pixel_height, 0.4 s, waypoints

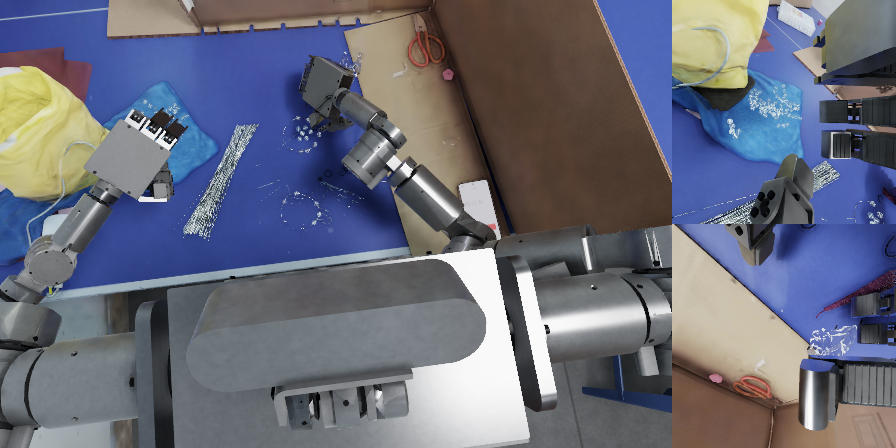R 13 864 456, 52 84 15, 35 -5 -94, 102, tips -61 -37 151, -88 -148 147, -69 -176 144, -5 -90 65. L -348 742 276, -16 97 19, 13 -17 98, 22, tips -57 92 119, -57 117 115, -34 140 123, -11 105 32. Camera 910, 0 99 17, 100 0 0

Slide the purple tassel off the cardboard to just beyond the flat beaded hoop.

R335098048500501500503t500500500i499499500m500500500r500500499 L164152168500500500502t500500499i500500500m500500500r500500501
